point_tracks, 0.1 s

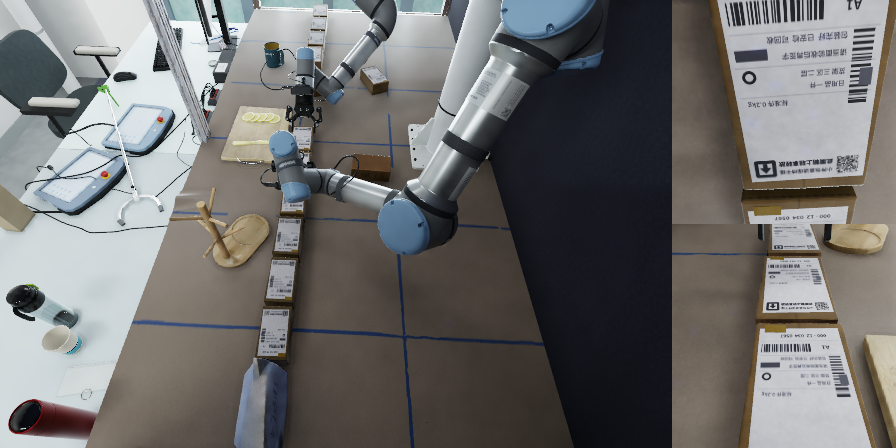R -134 -380 1432, -4 98 18, -100 -4 1, 88. L -145 -186 1248, 1 11 99, -100 -4 1, 87. Camera 1003, 1 -57 -82
0: (304.4, 102.8, 1.411)
1: (316.7, 133.4, 1.432)
2: (290.9, 132.4, 1.432)
10: (291.6, 163.5, 1.129)
11: (281.4, 172.2, 1.249)
12: (310.9, 173.4, 1.247)

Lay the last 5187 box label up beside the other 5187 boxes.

0: (304.3, 97.2, 1.408)
1: (316.5, 128.0, 1.429)
2: (290.7, 126.9, 1.430)
10: (291.6, 163.5, 1.129)
11: (281.4, 172.2, 1.249)
12: (310.9, 173.4, 1.248)
